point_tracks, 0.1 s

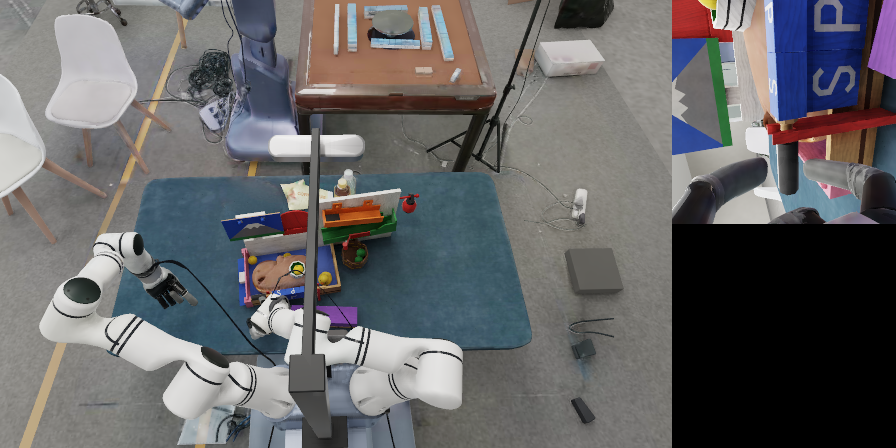R -230 243 1240, -18 -66 73, 2 74 67, 24, tips 2 97 121, -13 120 150, -15 79 83, -30 81 74, -49 81 77. L -407 223 1123, 83 47 30, -41 16 90, 52, tips 7 86 130, 26 131 147, 27 71 84, 38 80 72, 51 86 60. Camera 1290, 0 -52 -85
0: (264.6, 334.4, 1.152)
1: (261.7, 297.2, 1.225)
2: (263.7, 305.8, 1.255)
3: (0.002, 0.097, 0.121)
4: (-0.013, 0.120, 0.150)
5: (-0.015, 0.079, 0.083)
6: (-0.030, 0.081, 0.074)
7: (-0.049, 0.081, 0.077)
10: (151.8, 284.5, 1.087)
11: (191.8, 302.1, 1.155)
12: (193.9, 302.5, 1.090)
13: (0.007, 0.086, 0.130)
14: (0.026, 0.131, 0.147)
15: (0.027, 0.071, 0.084)
16: (0.038, 0.080, 0.072)
17: (0.051, 0.086, 0.060)

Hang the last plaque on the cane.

0: (260.8, 336.6, 1.121)
1: (259.7, 296.8, 1.191)
2: (262.0, 308.0, 1.229)
4: (-0.013, 0.119, 0.150)
10: (151.8, 284.5, 1.087)
11: (191.7, 302.0, 1.158)
12: (194.0, 302.4, 1.088)
14: (0.026, 0.130, 0.147)
